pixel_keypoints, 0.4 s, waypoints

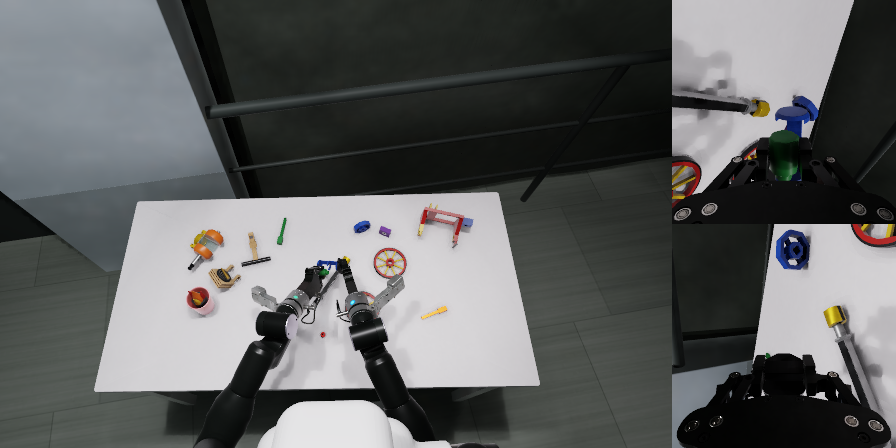R 26 125 1228, -18 -52 84, 22 81 55, 30. L -45 141 1229, 35 -38 85, -13 -92 -36, 20. Camera 1277, 0 -46 -89

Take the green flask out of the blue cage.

R551611515539563516546572508 L459615481476575485477586480
